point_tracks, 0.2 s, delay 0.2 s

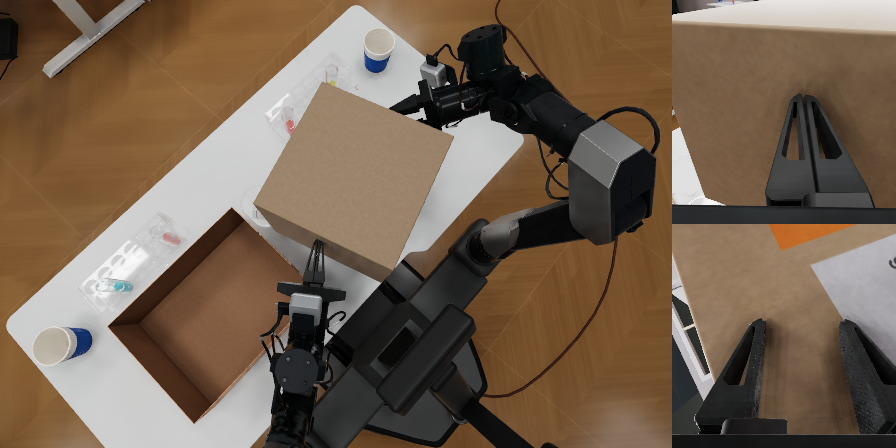R 98 -178 660, -92 22 32, 39 40 83, 44. L -29 38 596, 13 -99 11, 99 12 -3, 0. Camera 878, 0 -21 -98
0: (460.3, 102.4, 0.621)
1: (386.2, 112.6, 0.633)
2: (395.7, 135.1, 0.687)
10: (308.3, 322.8, 0.584)
11: (324.4, 248.1, 0.596)
12: (312.2, 246.5, 0.597)

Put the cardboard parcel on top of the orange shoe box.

0: (439.5, 112.6, 0.583)
1: (362.6, 130.3, 0.584)
2: (373.5, 151.9, 0.639)
10: (280.8, 342.6, 0.557)
11: (300.3, 264.7, 0.563)
12: (287.4, 262.6, 0.564)
